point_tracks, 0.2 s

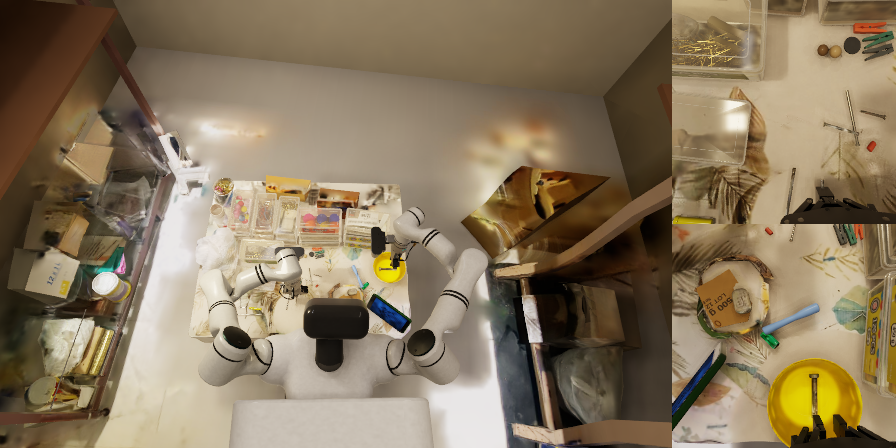R 208 135 1356, -2 45 89, 0 -89 45, 17. L -145 256 1351, -2 46 89, 100 1 2, 1. Camera 1365, 2 -46 -89
0: (398.5, 247.9, 1.249)
1: (393.1, 265.7, 1.348)
2: (392.4, 256.2, 1.365)
10: (293.7, 284.0, 1.244)
11: (299.3, 294.2, 1.351)
12: (293.5, 294.2, 1.351)

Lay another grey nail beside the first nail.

0: (398.5, 247.9, 1.250)
1: (393.2, 265.8, 1.348)
2: (392.5, 256.1, 1.365)
10: (293.0, 287.7, 1.249)
11: (298.4, 297.9, 1.356)
12: (293.0, 297.4, 1.356)
